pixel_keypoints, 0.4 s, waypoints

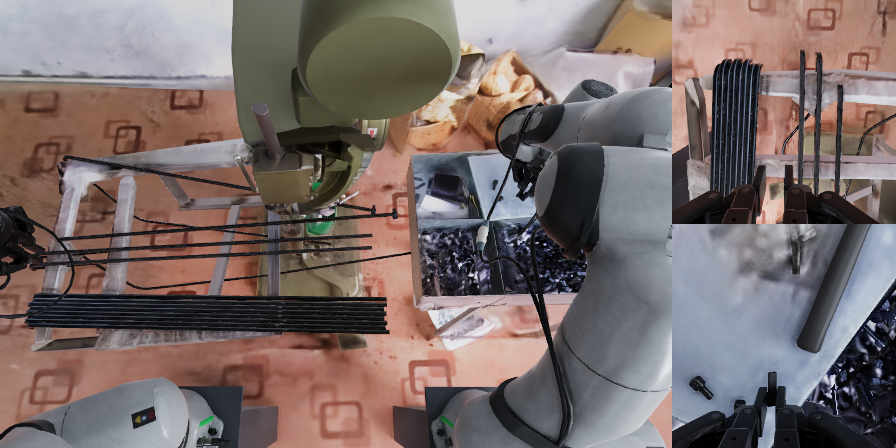R 476 -75 1072, 0 48 88, 64 68 -37, 12. L -588 59 826, 1 38 92, -6 -92 38, 19. Camera 1130, 0 -38 -92

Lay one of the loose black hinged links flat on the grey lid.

R699409523682449518688457520 L156511500204533499200557501
